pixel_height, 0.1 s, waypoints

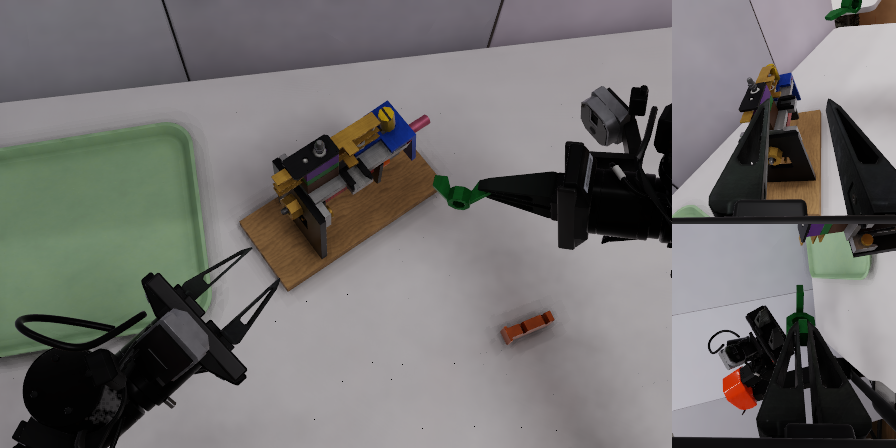R 141 659 283, -93 27 24, 25 96 -11, 5. L -73 670 211, 72 -2 70, 67 32 -67, 34. Camera 912, 0 93 36, 100 0 0

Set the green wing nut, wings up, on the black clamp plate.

R480191250511496501495 L214281247496491493501
